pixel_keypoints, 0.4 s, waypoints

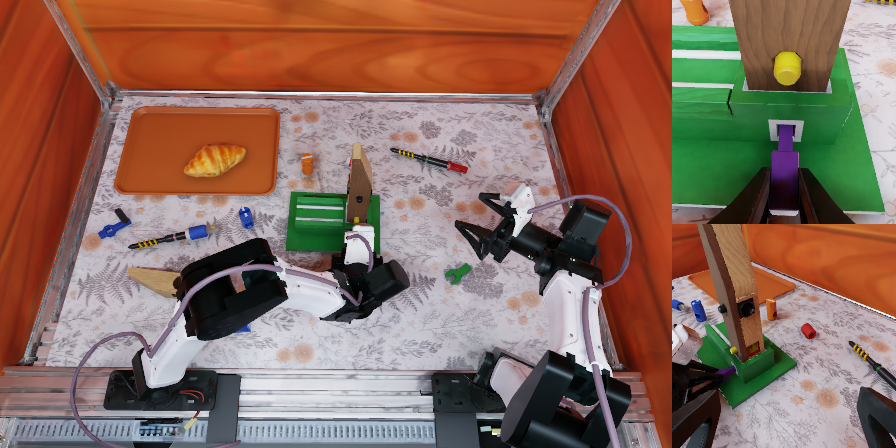R 252 -23 867, -73 -46 51, 67 -64 37, 77. L 42 49 1022, 2 -54 84, 100 3 -1, 14. Camera 957, 3 -48 -88

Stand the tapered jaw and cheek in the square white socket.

R697529500620509499651456501 L521571500524519500516519500
